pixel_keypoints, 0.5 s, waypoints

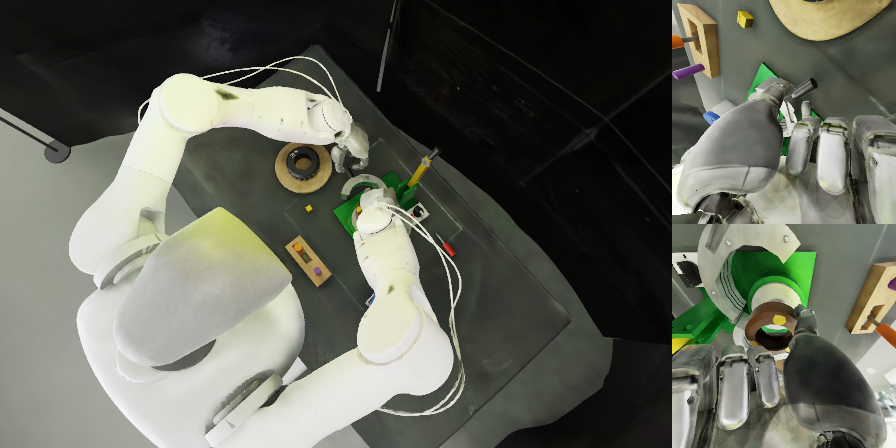R 109 -26 1040, 20 27 94, -23 95 -22, 83, tips -62 -49 201, -61 -148 199, -27 -77 97, -7 -79 92, 11 -87 82. L 36 -164 1098, -19 40 90, 89 -31 33, 26, tips -47 76 195, -48 111 195, -27 78 99, -5 79 94, 13 85 84. Camera 1119, -2 -24 -97

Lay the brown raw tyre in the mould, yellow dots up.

R534468520541474514536504522t500500500i500499500 L522381500518415499506419501
